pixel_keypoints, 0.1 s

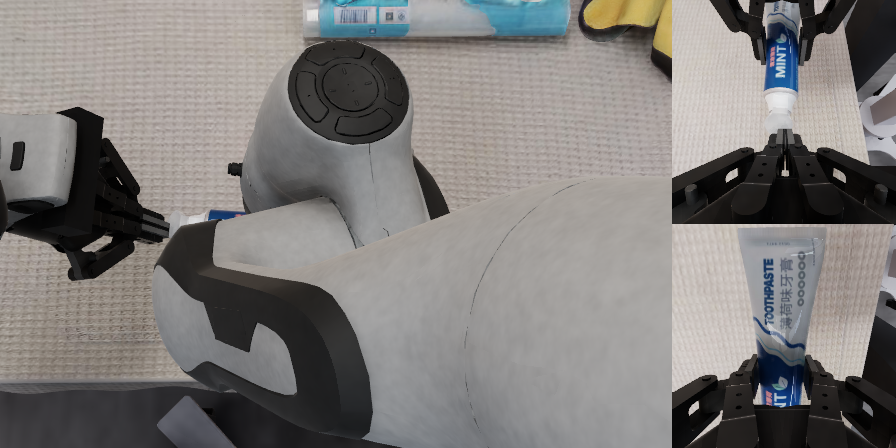R -61 7 771, -21 25 95, -5 96 -26, 35. L -173 3 759, 53 24 81, -3 97 -26, 1. Camera 851, 0 -26 -96

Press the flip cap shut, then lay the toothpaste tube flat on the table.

R455457500436496494434527506 L224445512326512511327486509
